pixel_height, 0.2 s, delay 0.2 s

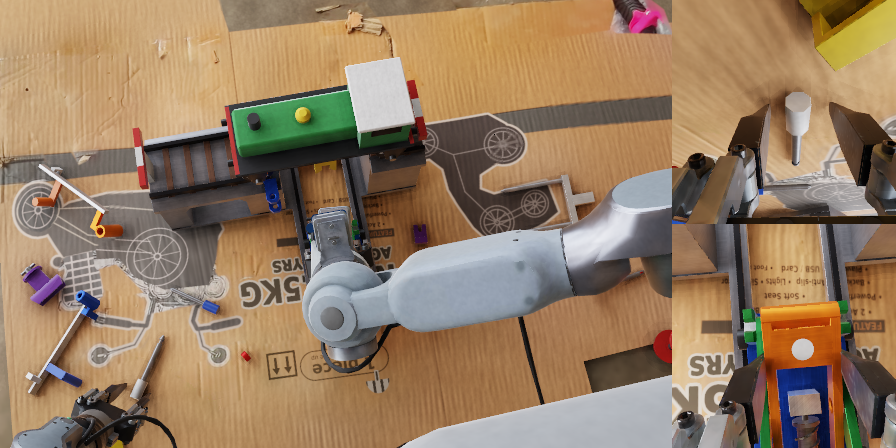R 1 1132 283, -3 90 44, 99 -5 15, 46. L -300 1191 73, 17 90 41, -93 1 36, 38. Camera 1206, 0 96 27, 100 0 0

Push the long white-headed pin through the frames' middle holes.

R337246075500500500455 L136393014500500500462
